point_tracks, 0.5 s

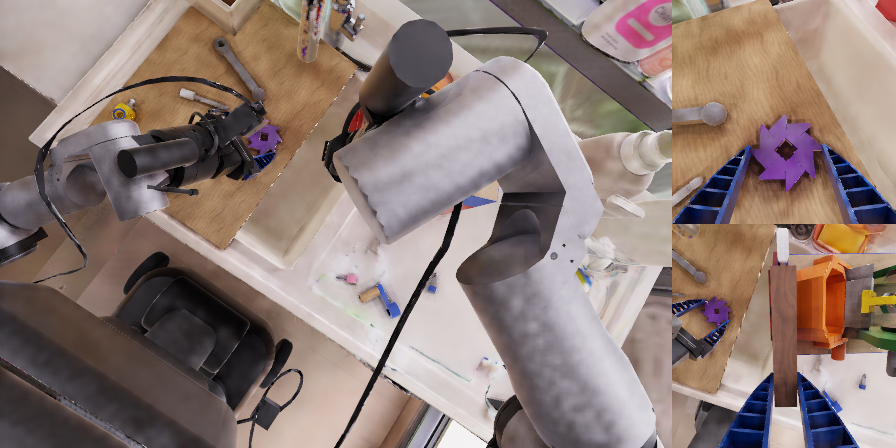R 38 -74 513, -10 -13 99, 97 20 12, 22. L -147 -162 717, 47 -32 82, 56 83 1, 69. Camera 743, 15 -8 -98
0: (382.6, 168.2, 0.395)
1: (348.6, 166.1, 0.511)
2: (378.2, 172.9, 0.516)
10: (212.8, 149.4, 0.618)
11: (272.1, 158.7, 0.718)
12: (246.0, 119.8, 0.717)

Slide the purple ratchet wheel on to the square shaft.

0: (385.1, 157.0, 0.396)
1: (358.4, 158.9, 0.513)
2: (372.4, 162.1, 0.516)
10: (212.8, 149.4, 0.618)
11: (266.0, 149.7, 0.717)
12: (252.1, 128.9, 0.717)
